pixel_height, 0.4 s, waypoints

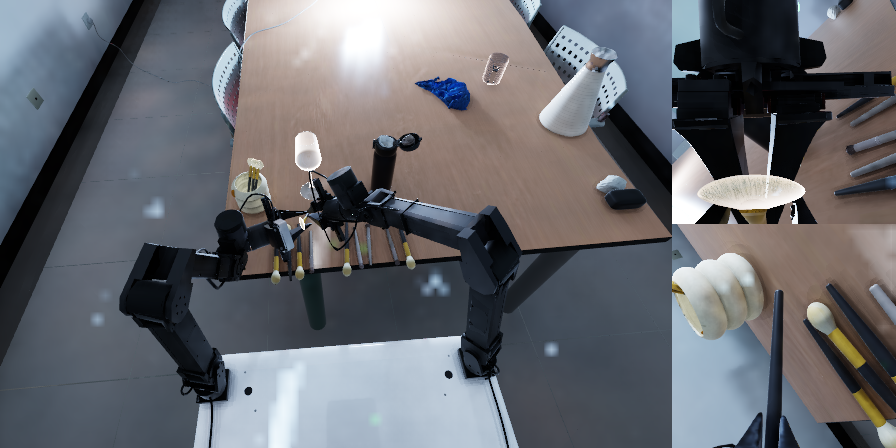R -79 739 549, -66 65 39, 37 73 -58, 7. L -93 722 517, 90 3 43, 26 76 -59, 30. Camera 881, -1 82 57, 100 2 0

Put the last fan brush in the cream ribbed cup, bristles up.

R311214141500500500493 L304220157499499500497
